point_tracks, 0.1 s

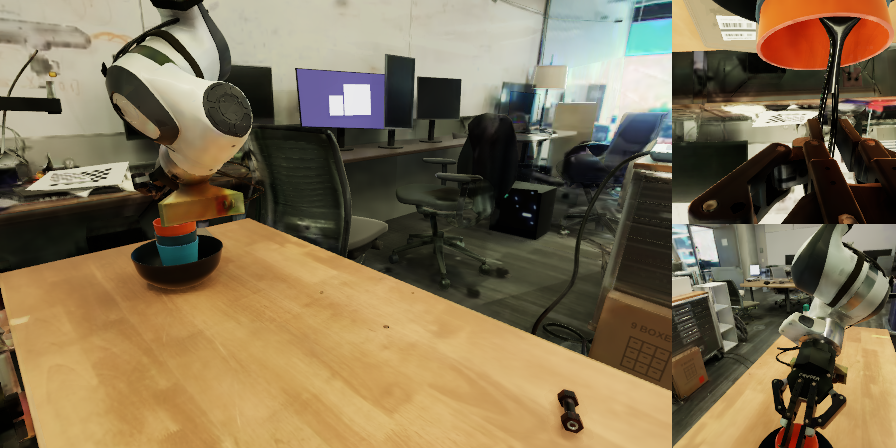R -338 -62 748, -59 25 77, -75 17 -63, 14. Camera 351, 1 -95 -31
0: (179.0, 170.0, 0.656)
1: (170.9, 190.9, 0.759)
2: (152.6, 192.9, 0.737)

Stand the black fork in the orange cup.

0: (181.6, 175.5, 0.660)
1: (169.9, 195.5, 0.759)
2: (159.2, 197.1, 0.747)
